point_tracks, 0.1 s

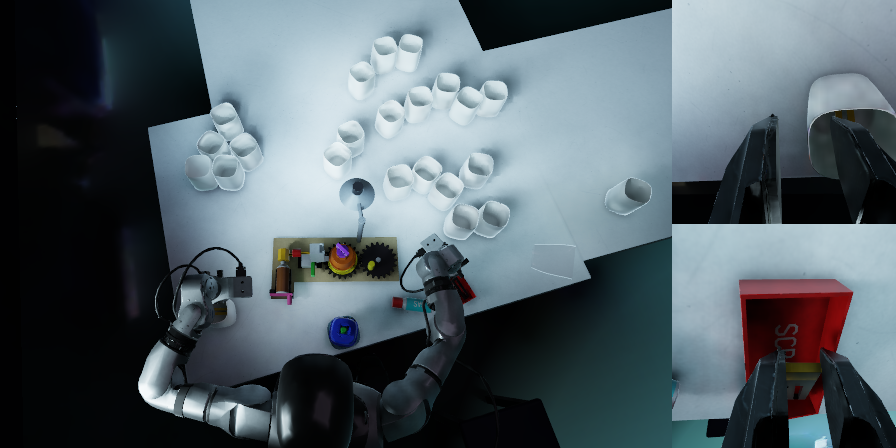R 302 127 1119, 26 28 92, 81 -58 -6, 18. L -272 163 1023, 7 18 98, 8 98 -18, 28. Camera 1150, 0 -33 -94
0: (448.2, 263.0, 1.008)
1: (443.0, 275.6, 1.120)
2: (454.7, 267.5, 1.118)
10: (206.7, 289.4, 0.905)
11: (225.2, 300.5, 1.019)
12: (224.7, 280.7, 1.027)

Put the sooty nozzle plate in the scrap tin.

0: (448.2, 263.0, 1.008)
1: (440.7, 277.2, 1.121)
2: (456.9, 265.9, 1.118)
10: (202.5, 296.2, 0.908)
11: (213.2, 311.8, 1.017)
12: (211.9, 292.5, 1.029)
